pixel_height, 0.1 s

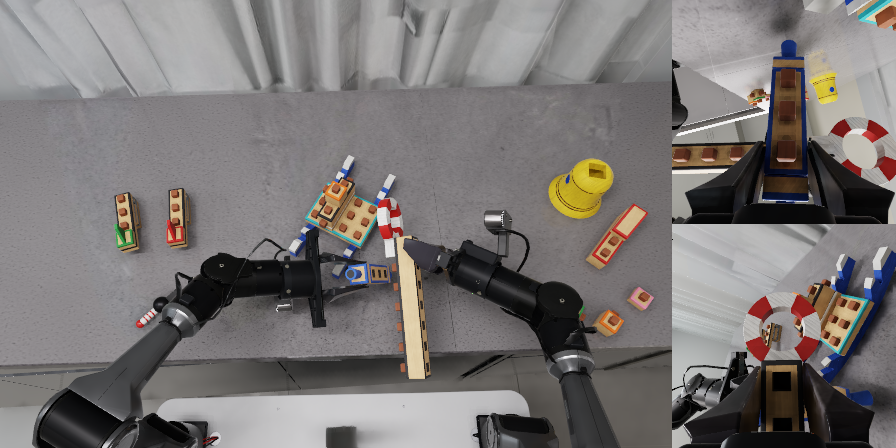R 114 718 293, -80 27 54, 44 87 23, 31. L 26 752 257, 93 34 17, -8 -26 96, 31. Camera 888, -2 91 42, 100 2 0

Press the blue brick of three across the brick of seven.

R414247170500500500469 L365277154496504491469
